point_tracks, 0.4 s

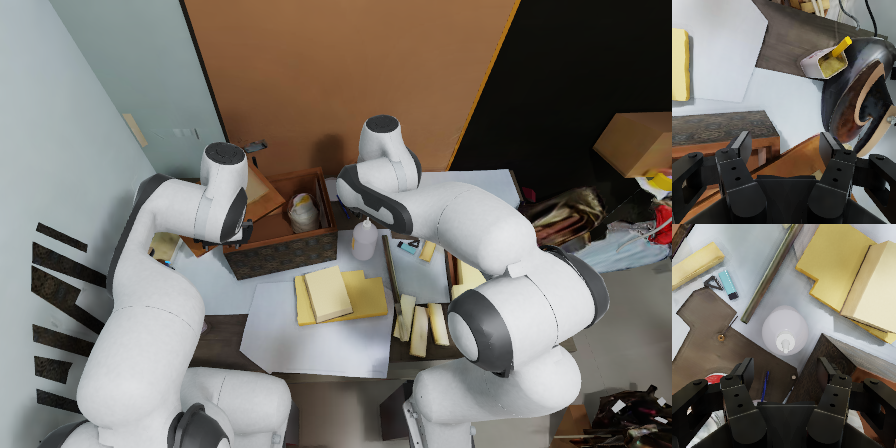R 92 -45 1079, -2 51 86, -79 52 -32, 58. L -283 50 940, -26 54 80, -94 4 -34, 62. Camera 1165, 1 -51 -86
0: (372.4, 182.8, 0.976)
1: (378.6, 201.4, 1.091)
2: (357.6, 215.2, 1.066)
10: (223.0, 217.3, 0.844)
11: (204.5, 245.2, 0.926)
12: (239.0, 243.2, 0.954)

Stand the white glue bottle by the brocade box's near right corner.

done
